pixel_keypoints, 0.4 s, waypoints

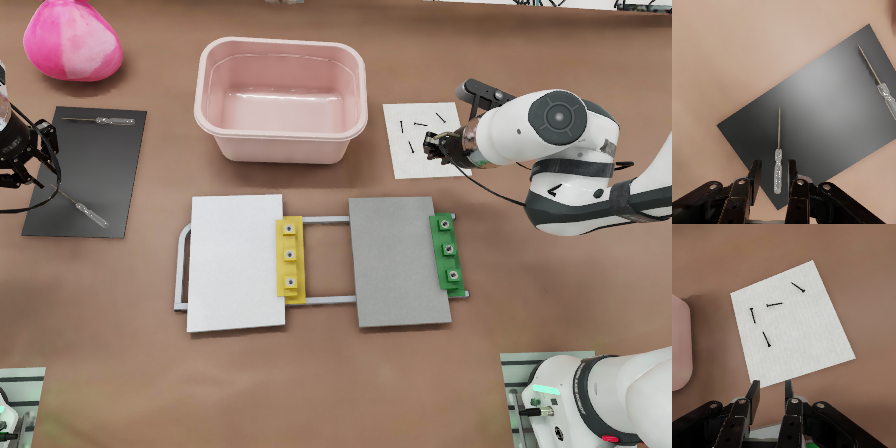R 208 -134 890, -20 -1 98, 93 30 20, 25. L -516 -87 782, -10 37 93, 56 -75 35, 27. Camera 859, 10 -37 -92

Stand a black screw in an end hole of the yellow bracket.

R615373560580379551596378550 L170371500222411501199443499
